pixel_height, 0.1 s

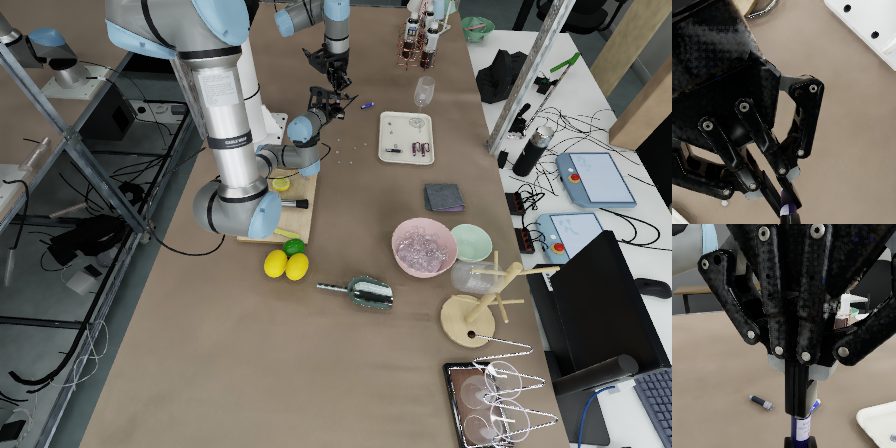R 3 838 1119, 39 34 85, 91 0 -42, 12. L 7 792 1127, 0 100 1, -62 -1 78, 3. Camera 1011, 0 82 57, 100 0 0

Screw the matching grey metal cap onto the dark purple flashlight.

R336106174500500500488 L337093224500499500497
